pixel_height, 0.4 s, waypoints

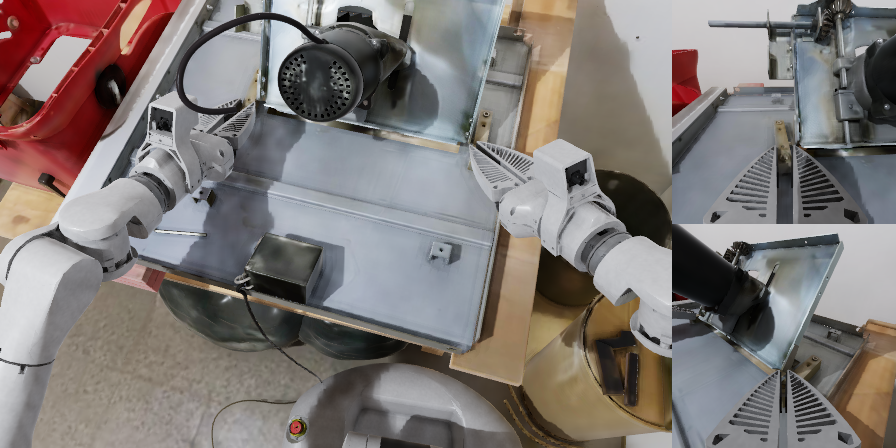R 152 648 422, -39 42 82, 90 0 43, 6. L -206 645 523, 31 43 84, 94 0 -35, 18. Camera 827, -8 90 44, 100 9 0

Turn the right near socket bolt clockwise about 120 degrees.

R479154176499512500496 L243109181500499500499
